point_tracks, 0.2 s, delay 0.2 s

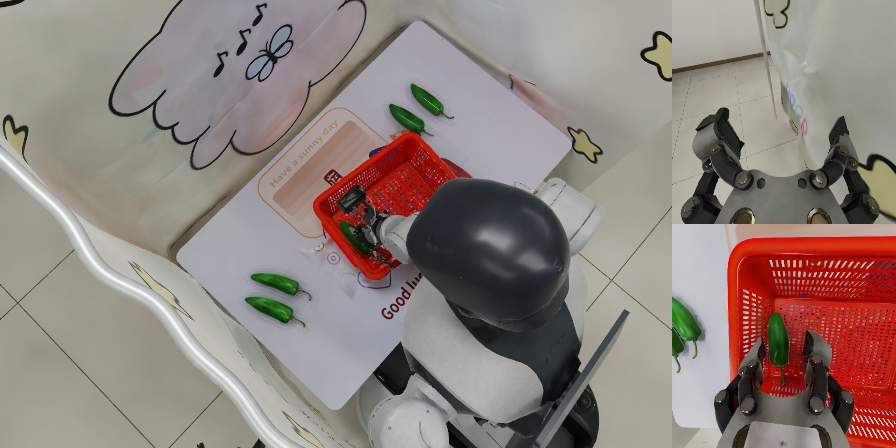R 62 -2 1567, -43 -13 90, 73 -64 25, 54. L -203 391 1206, -45 -76 48, 89 -45 11, 121. Camera 1608, 0 -26 -97
0: (384.0, 229.7, 1.460)
1: (349.9, 232.5, 1.558)
2: (370.8, 214.0, 1.577)
10: (255.2, 484.0, 1.148)
11: (264.0, 407.4, 1.214)
12: (198.6, 442.7, 1.198)

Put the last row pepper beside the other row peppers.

0: (379.0, 234.1, 1.480)
1: (347.2, 238.0, 1.580)
2: (368.3, 220.5, 1.599)
